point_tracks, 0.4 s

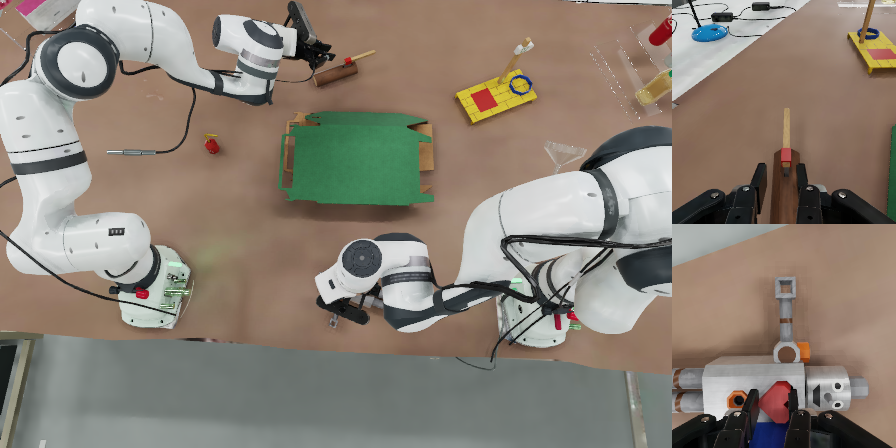R 42 163 1035, -2 28 96, -94 -34 8, 29. L -23 -505 1159, 74 -14 65, 39 89 -25, 29. Camera 1114, 1 -26 -96
0: (354.9, 279.2, 0.919)
1: (360.9, 289.3, 1.032)
2: (343.2, 282.7, 1.037)
10: (295.3, 46.2, 1.081)
11: (331.6, 58.9, 1.153)
12: (325.2, 45.8, 1.166)

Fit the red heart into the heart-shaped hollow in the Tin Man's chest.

0: (350.4, 277.8, 0.921)
1: (352.3, 286.6, 1.035)
2: (345.1, 284.0, 1.037)
10: (295.2, 46.1, 1.081)
11: (331.6, 58.9, 1.153)
12: (325.1, 45.7, 1.166)
